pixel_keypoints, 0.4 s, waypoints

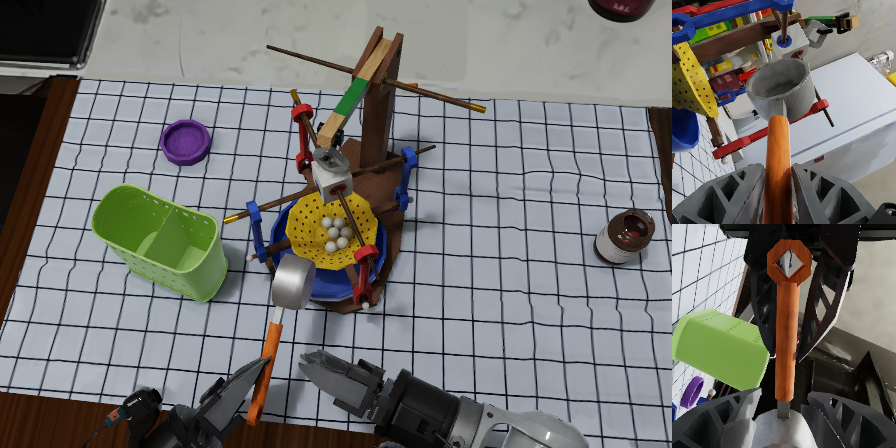R -25 145 658, -90 -38 20, -18 -10 -98, 30. L -79 155 665, 70 -70 10, 12 -2 -99, 15. Camera 806, 0 -42 -91

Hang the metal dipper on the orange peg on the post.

R574769504477693505466701499 L348833500428714511428708489
